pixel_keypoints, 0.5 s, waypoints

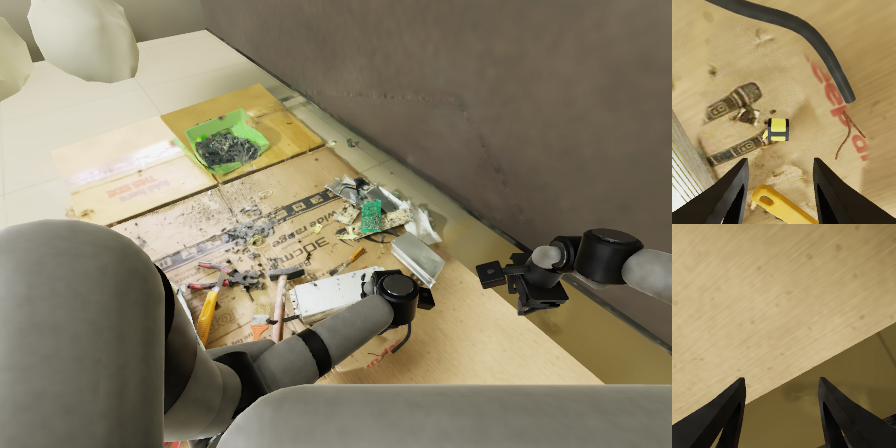R 367 155 667, -1 69 73, 1 -73 69, 46. L 91 221 740, 1 70 71, 10 71 -70, 40. Base. Camera 735, 0 -70 -72

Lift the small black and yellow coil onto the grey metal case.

R709561499687635503676595497 L547606520544664523540632515 B500500500
